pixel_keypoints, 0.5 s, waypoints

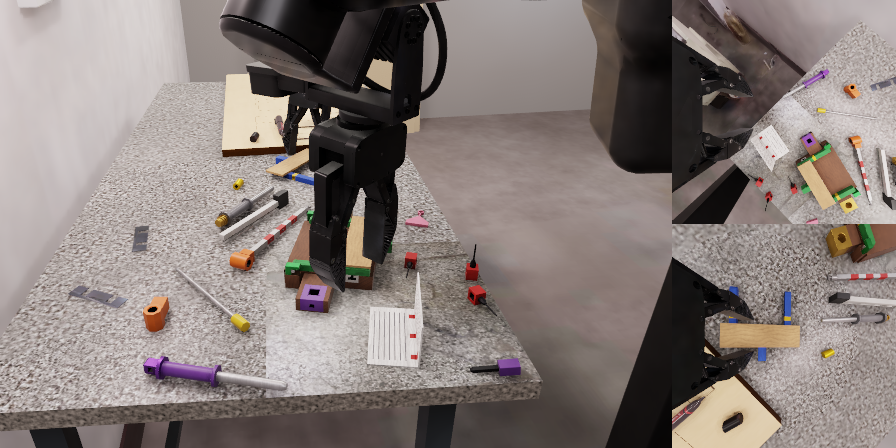R -77 -160 1280, -14 95 28, -85 -26 47, 60. L 19 47 578, -1 87 50, 65 -37 67, 61. Camera 499, 0 -88 -48

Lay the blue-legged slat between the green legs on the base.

R474324501473403508461398493 L522409500540544497494589503
